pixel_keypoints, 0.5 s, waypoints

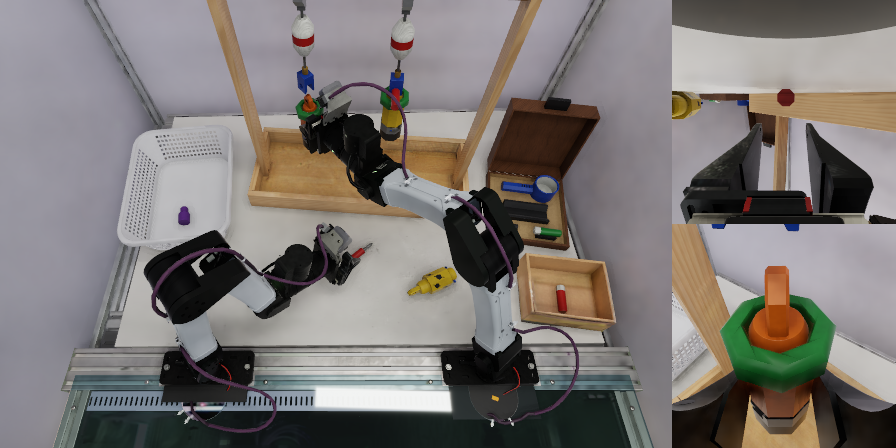R -57 -231 944, -60 -68 42, 80 -52 29, 44. L 34 71 994, 76 -41 50, -63 -67 40, 46. Camera 948, -2 -50 -87

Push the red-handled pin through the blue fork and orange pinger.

R507396498466355499484340495 L480582534511534530526558533
